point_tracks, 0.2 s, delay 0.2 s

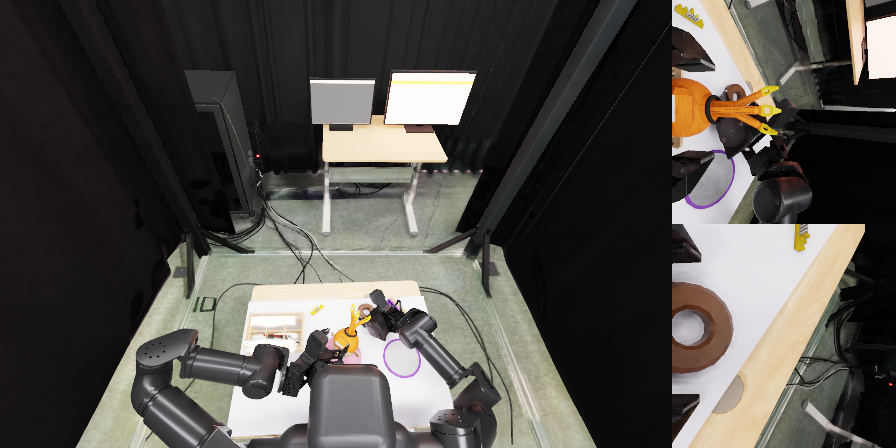R 132 385 1282, -50 4 86, 75 -47 46, 104. L 5 382 957, 56 -21 80, 78 47 -42, 73. Camera 1211, 2 -68 -73
0: (383.0, 316.8, 1.178)
1: (355.6, 319.2, 1.253)
2: (375.2, 302.2, 1.311)
10: (315.2, 360.2, 0.861)
11: (348.6, 348.0, 0.937)
12: (326.7, 330.1, 0.976)

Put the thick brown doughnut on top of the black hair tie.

0: (382.7, 317.6, 1.180)
1: (357.2, 318.3, 1.260)
2: (373.4, 304.3, 1.307)
10: (315.2, 360.1, 0.861)
11: (348.8, 348.0, 0.937)
12: (326.7, 330.0, 0.976)
